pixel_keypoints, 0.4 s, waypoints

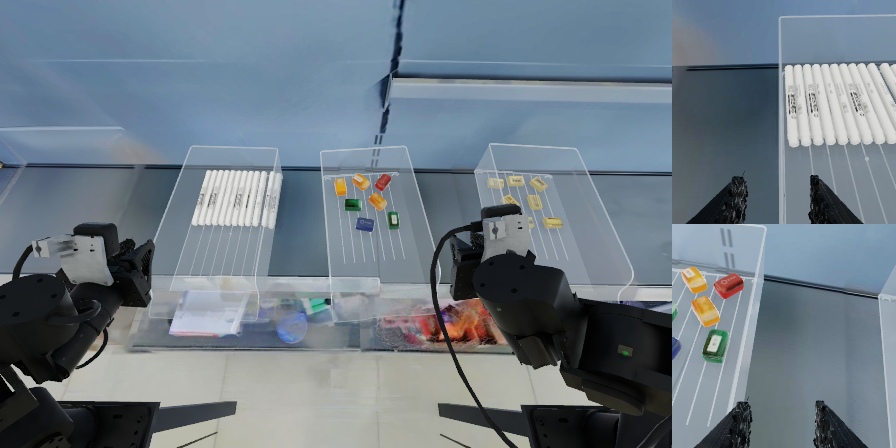R 201 26 475, -8 -53 85, 99 -14 0, 31. L -314 37 481, 4 -62 78, 100 6 0, 31. Camera 567, 0 -48 -87

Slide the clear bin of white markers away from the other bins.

R648613527599521502628518505 L252628493316529487286528488
